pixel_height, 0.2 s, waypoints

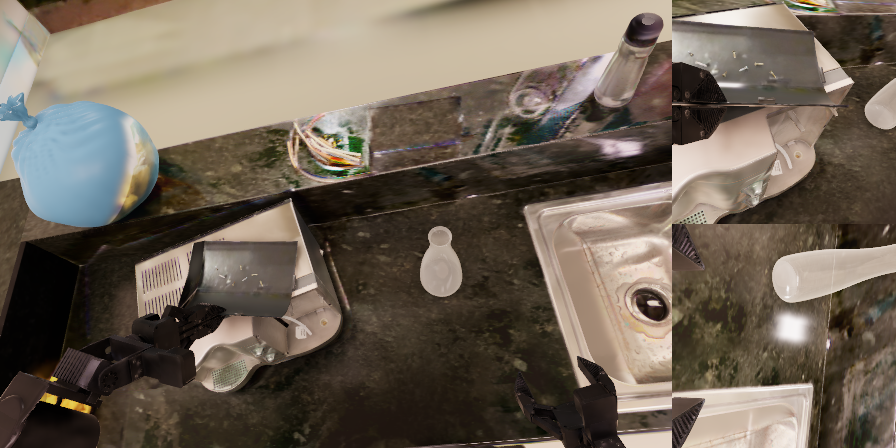R 199 927 131, -16 59 79, 98 -3 22, 103. L -401 759 217, 33 78 53, -8 58 -81, 3. Camera 1048, -19 88 44, 98 22 0

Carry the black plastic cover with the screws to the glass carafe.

L217313289500500500497
